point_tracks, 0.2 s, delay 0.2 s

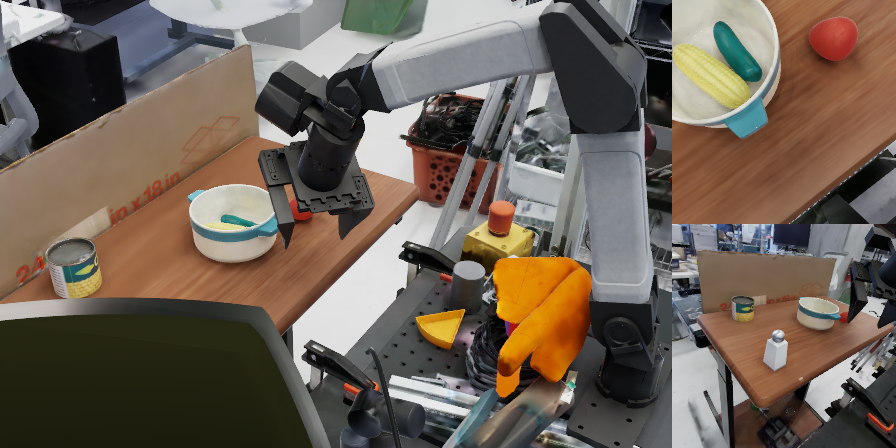R -27 16 1048, -23 47 85, 93 -15 34, 74. Camera 687, 0 -83 -56
0: (336.6, 190.1, 0.946)
1: (280.3, 242.3, 1.033)
2: (348.5, 231.0, 1.064)

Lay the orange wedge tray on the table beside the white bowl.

0: (363.3, 202.5, 0.911)
1: (314.2, 249.1, 1.012)
2: (388.5, 247.6, 1.023)
